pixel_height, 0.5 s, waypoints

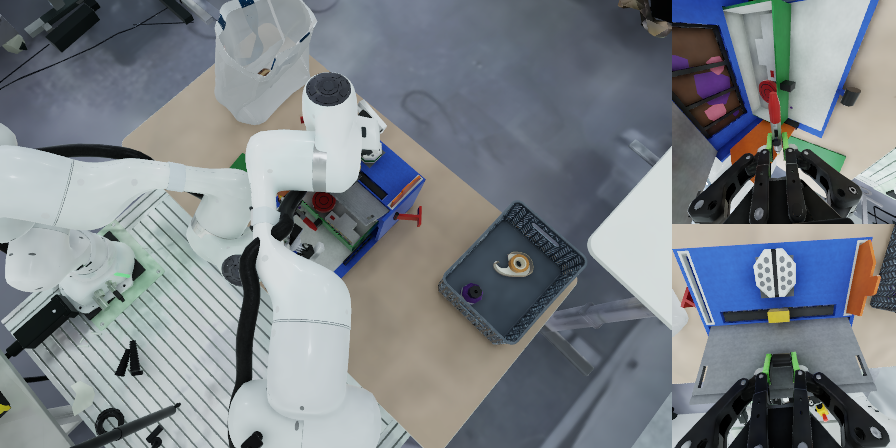R -1 926 395, 5 100 4, 72 0 -69, 27. L -109 1054 359, 17 77 61, -57 58 -58, 14. Camera 1183, 0 96 29, 100 0 0

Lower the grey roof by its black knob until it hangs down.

R335174256500500500473 L313203111501500500486
